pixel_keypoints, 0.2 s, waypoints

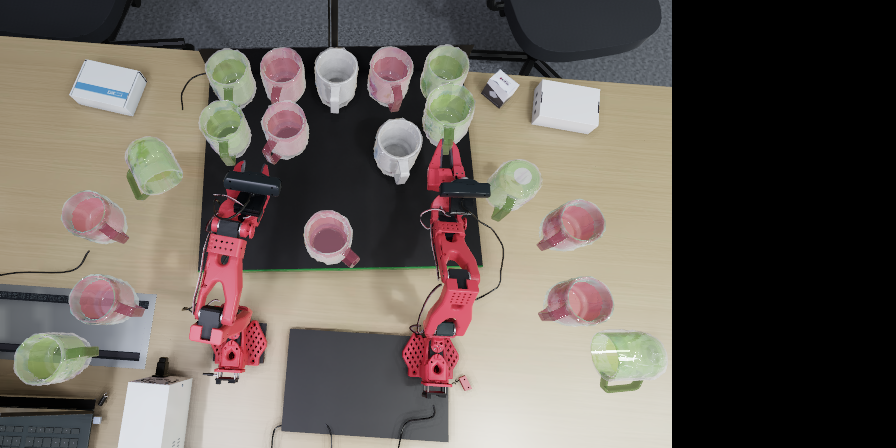R 220 -152 842, 6 -98 21, -99 -4 12, 11. L -146 -101 788, 14 -68 72, 98 17 -3, 35. Camera 919, 0 -25 -97

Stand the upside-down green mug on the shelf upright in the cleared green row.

R613478535618394540609392537 L399481498435421498402412499
